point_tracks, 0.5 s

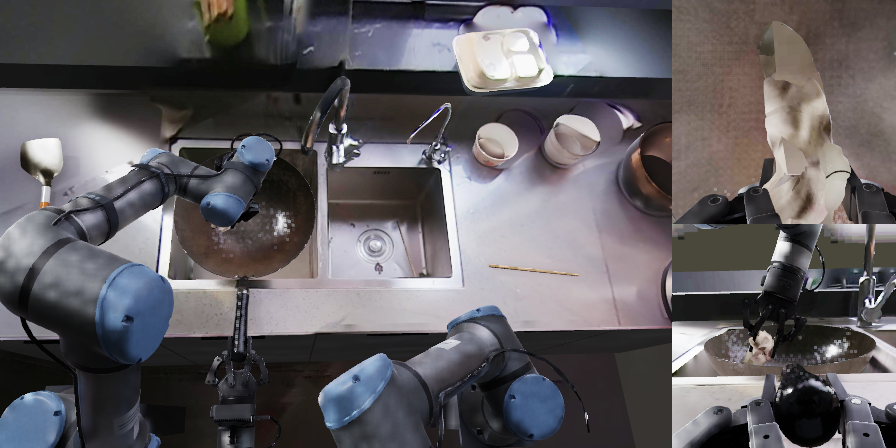R -212 259 1104, -3 -94 35, 100 0 8, 36. L -284 -2 1261, -40 46 79, 89 0 45, 42. Camera 1396, 8 -36 -93
0: (237.7, 399.5, 1.062)
1: (226.7, 342.0, 1.102)
2: (252.7, 341.5, 1.107)
10: (234.8, 199.5, 1.166)
11: (235.2, 223.4, 1.275)
12: (210.8, 223.4, 1.247)

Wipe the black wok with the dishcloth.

0: (237.6, 399.5, 1.062)
1: (235.1, 341.8, 1.104)
2: (244.3, 341.7, 1.105)
10: (238.9, 197.5, 1.173)
11: (234.7, 215.9, 1.282)
12: (226.0, 215.4, 1.274)
